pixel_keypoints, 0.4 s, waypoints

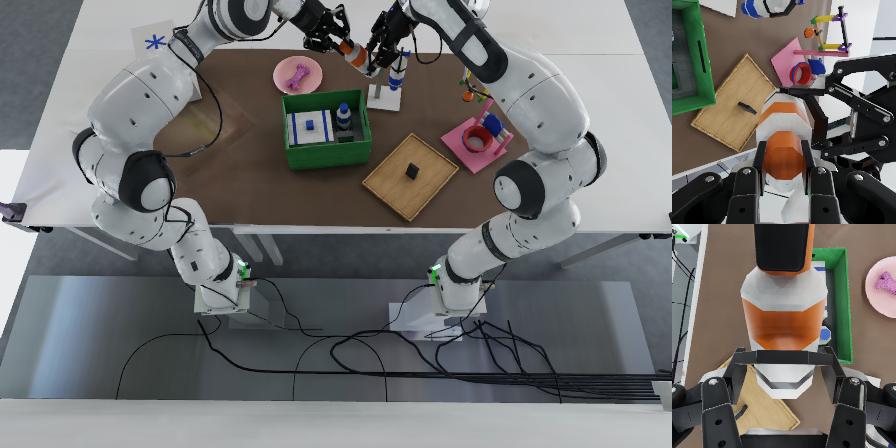R 90 -440 972, -50 36 79, -10 -93 36, 61. L 24 -450 923, 68 24 69, 73 -30 -61, 29. Camera 1193, 1 -36 -93

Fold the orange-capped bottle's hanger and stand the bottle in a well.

R561200495533262503531245488 L477187495514227506508235487
